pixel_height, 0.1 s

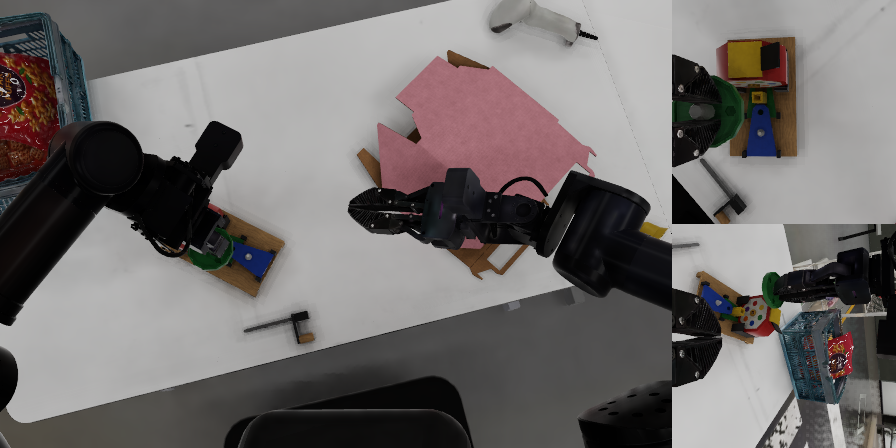R 36 954 266, -89 42 19, 21 0 98, 0. L -195 996 226, 3 100 0, 88 -2 -47, 15. Camera 1170, 0 97 25, 100 0 0

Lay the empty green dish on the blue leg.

R360210216500500500500 L235241152500500502485
